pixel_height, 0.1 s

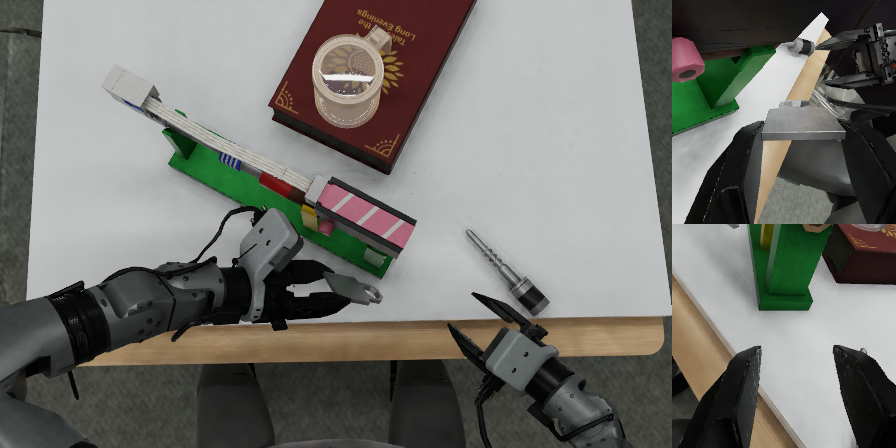R 150 871 56, -66 40 64, 61 -22 76, 41. L -4 814 82, 87 48 9, 39 -57 -72, 42. Camera 952, 0 98 18, 100 0 0

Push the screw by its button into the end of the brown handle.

R495314077489507497501 L332287138500500500458
